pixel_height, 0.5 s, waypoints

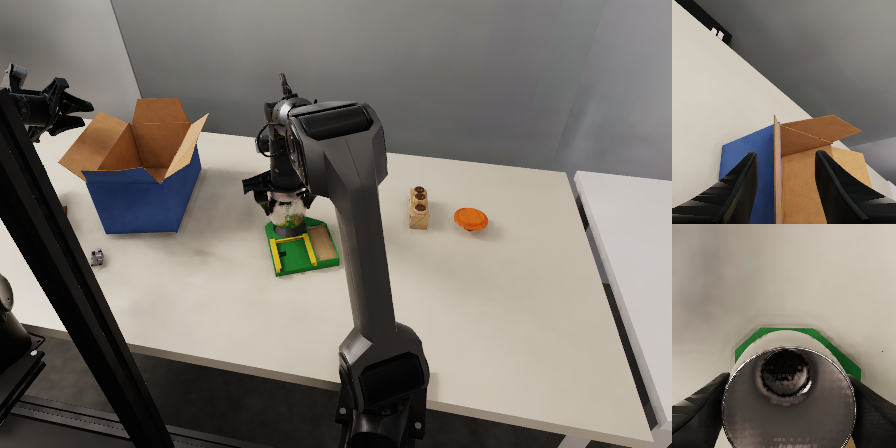R -91 559 729, -5 97 23, 97 0 24, 74. L -525 443 882, 52 44 73, 66 -75 -2, 40. Camera 630, 1 64 77, 100 -1 0

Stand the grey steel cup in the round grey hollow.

R289212051500500500493 L082114187500500500499
